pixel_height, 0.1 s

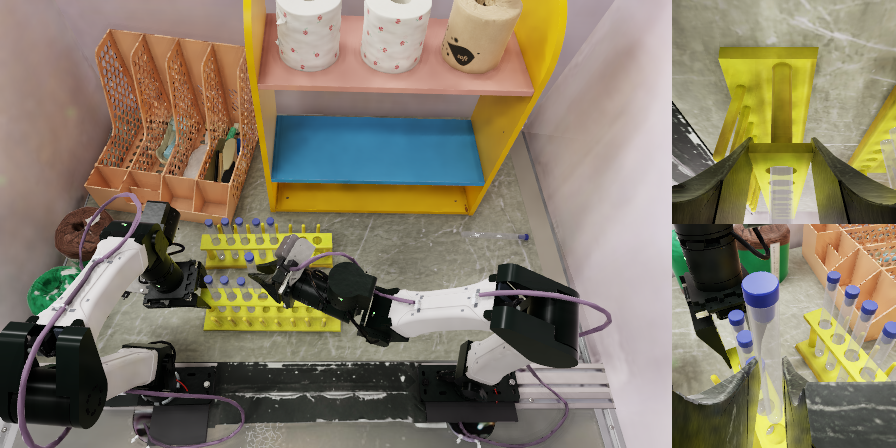R -117 736 344, -91 -1 41, 41 -1 91, 13. L -238 864 345, 13 99 0, 0 0 100, 37. Camera 942, 3 85 52, 100 -4 0

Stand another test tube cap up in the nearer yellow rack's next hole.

R259275196500500499487 L203297078500500500481
